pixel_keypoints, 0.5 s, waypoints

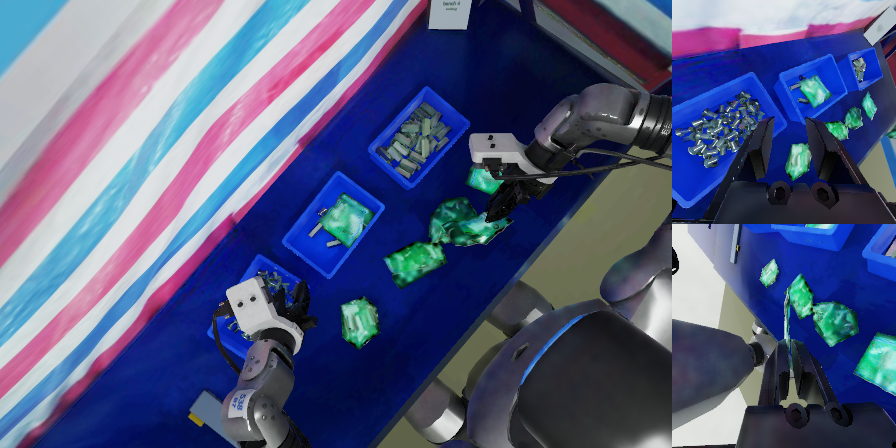R 221 -13 768, -45 67 60, 8 -64 77, 5. L -63 95 778, 12 -54 83, 84 -39 -37, 33. Camera 890, 0 -14 -99

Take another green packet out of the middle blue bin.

R767393522702488513699476508 L439689500470589501443606499
